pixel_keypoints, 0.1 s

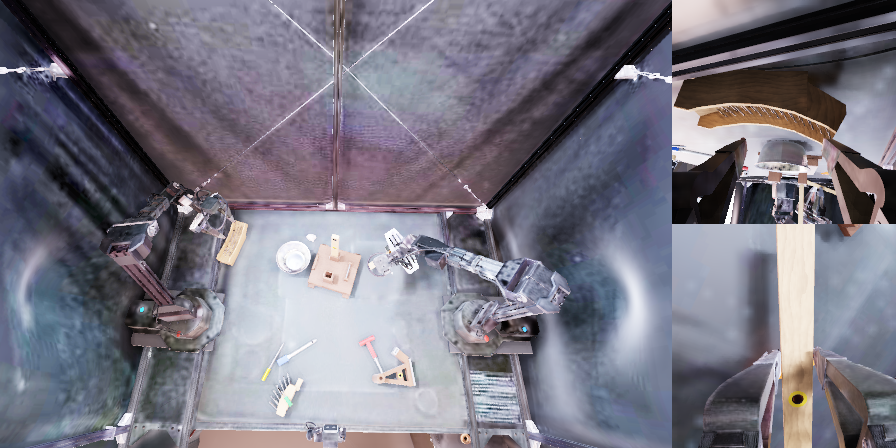R 193 106 1143, -24 23 94, -52 -85 7, 22. L -391 16 1159, 63 58 52, 35 -81 47, 62. Camera 1142, 1 -42 -91

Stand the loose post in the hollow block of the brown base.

R566551477555555485550546481 L363477481397488496387521487
